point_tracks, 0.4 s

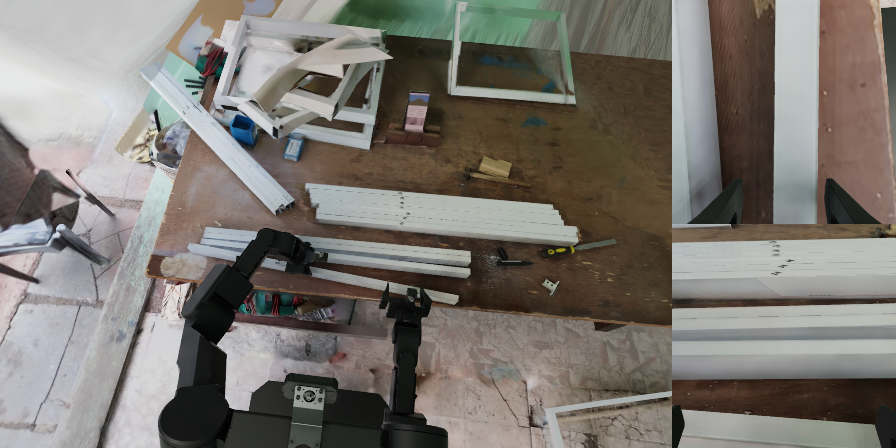R 208 196 1244, 9 -68 73, 99 12 -1, 99. L -83 143 1329, 39 47 79, -19 88 -43, 41. Camera 1297, 2 -44 -90
0: (405.8, 322.4, 1.156)
1: (385.0, 286.3, 1.244)
2: (423.9, 291.0, 1.243)
10: (292.7, 252.9, 1.234)
11: (308.3, 276.9, 1.316)
12: (312.4, 259.4, 1.342)

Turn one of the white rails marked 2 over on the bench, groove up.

10: (296.0, 255.6, 1.241)
11: (311.3, 279.6, 1.322)
12: (315.4, 262.4, 1.348)
